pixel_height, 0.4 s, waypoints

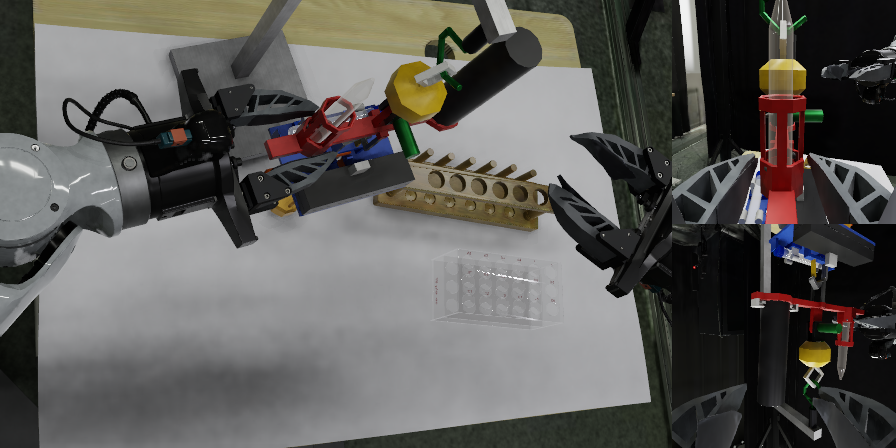R 447 559 237, -81 14 58, -58 0 -81, 53. L 224 623 256, 93 4 36, 36 -2 -93, 37. Camera 924, 35 90 26, 93 -37 0

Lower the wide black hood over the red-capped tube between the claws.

R576165365500500500501 L314135302500500500514
